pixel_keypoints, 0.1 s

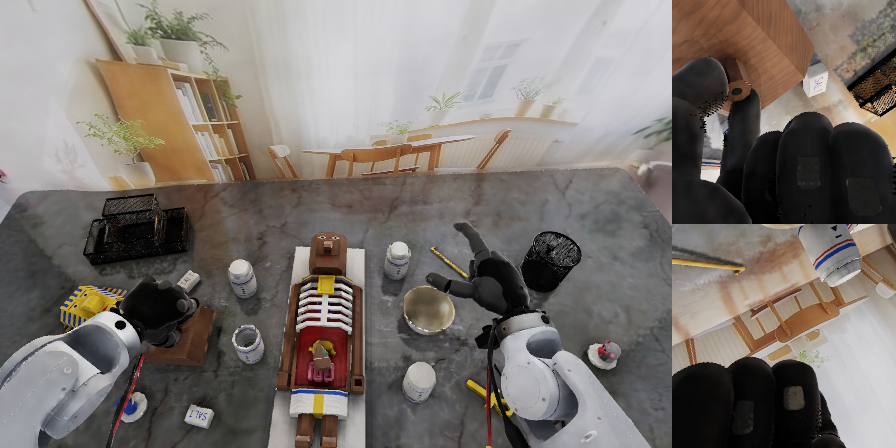R 203 78 712, -80 -16 59, -51 70 -50, 95, tips -70 -83 215, -52 -215 208, -6 -114 116, 1 -118 100, 4 -112 83. L -275 183 698, 17 66 73, 5 -75 66, 13, tips -7 158 191, -1 166 182, -13 134 98, -5 130 90, 3 129 80. Camera 714, 0 -66 -75

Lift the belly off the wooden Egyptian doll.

L310603509347648502344664515t499500500i500500500
